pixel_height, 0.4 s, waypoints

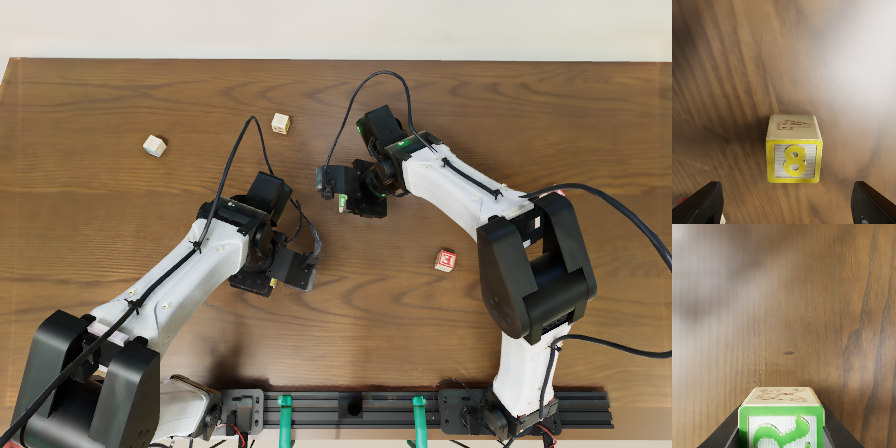R 30 742 309, -44 90 4, 1 -4 100, 30. L -123 728 171, 0 100 0, -26 0 -97, 60. Camera 790, 1 94 34, 100 -1 0

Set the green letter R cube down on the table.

R343212036494496503489 L265270061500500500501
